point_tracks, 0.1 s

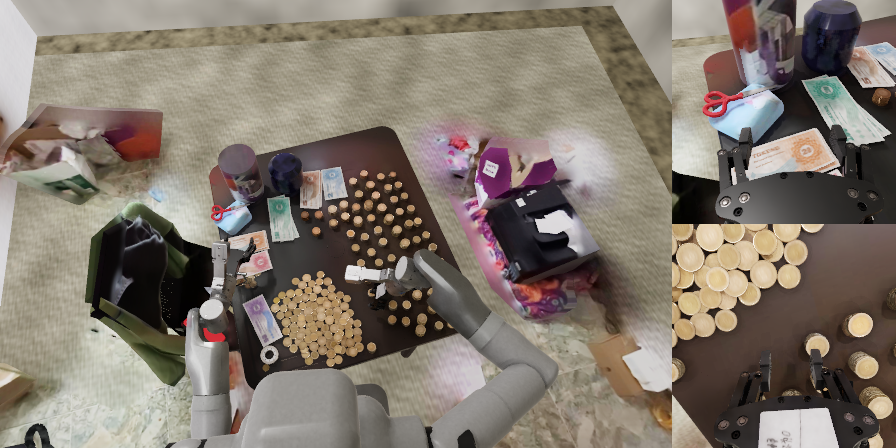R 109 215 1222, -33 39 86, 18 -87 46, 35. L -290 53 1251, 8 -74 67, 100 7 -5, 70. Camera 1238, -1 -47 -88
0: (392.0, 287.2, 1.119)
1: (372.3, 307.1, 1.209)
2: (374.9, 289.0, 1.235)
10: (228.3, 274.8, 1.171)
11: (253.4, 242.8, 1.249)
12: (223.7, 240.7, 1.253)

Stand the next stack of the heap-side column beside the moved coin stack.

0: (391.5, 283.5, 1.123)
1: (371.9, 303.6, 1.213)
2: (374.6, 285.5, 1.239)
